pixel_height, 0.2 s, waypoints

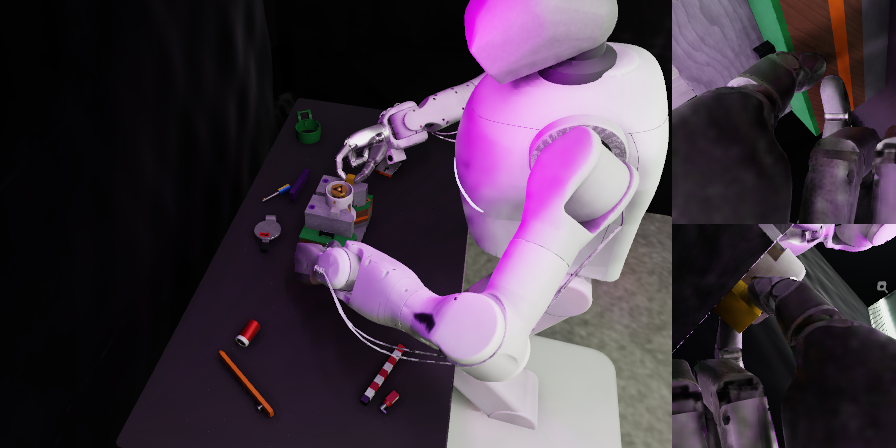R 34 854 963, -27 49 -83, 95 1 -31, 16, tips -46 -81 198, -44 -105 197, -28 -77 98, -6 -78 91, 12 -85 82. L -34 933 810, 24 64 73, -92 38 -4, 5, tips -42 90 191, -42 102 190, -26 79 99, -6 81 93, 13 87 83. Camera 994, 0 72 69, 100 0 0

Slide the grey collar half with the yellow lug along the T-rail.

R350181140499499500484t500500500i500500500 L322248061500499500499t500500500i500501500
